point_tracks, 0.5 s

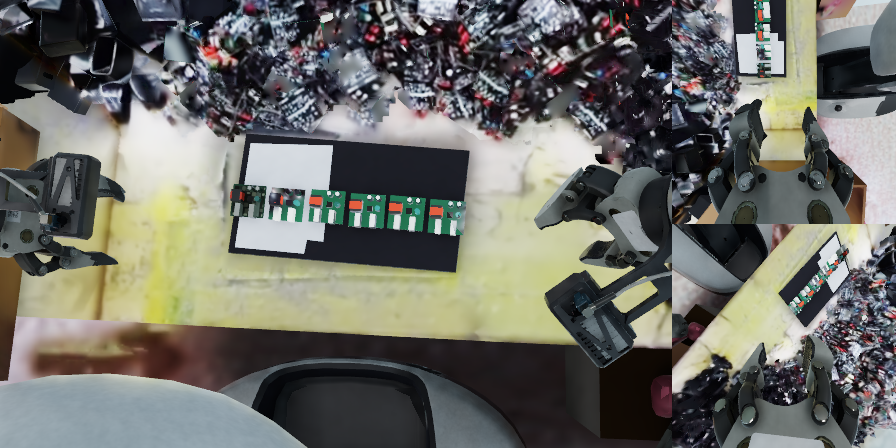R 207 5 781, -43 12 90, -65 -73 -21, 53. L -221 3 851, 71 12 69, -8 99 -9, 52. Camera 942, -16 -14 -98
0: (673.5, 211.5, 0.673)
1: (593.5, 258.8, 0.788)
2: (544.7, 199.4, 0.773)
10: (-15.0, 211.8, 0.767)
11: (103.8, 264.7, 0.847)
12: (111.3, 190.6, 0.854)

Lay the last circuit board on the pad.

0: (688.4, 211.5, 0.671)
1: (600.2, 261.4, 0.784)
2: (558.3, 194.1, 0.771)
10: (-14.8, 211.9, 0.767)
11: (104.0, 265.3, 0.847)
12: (111.5, 190.0, 0.854)
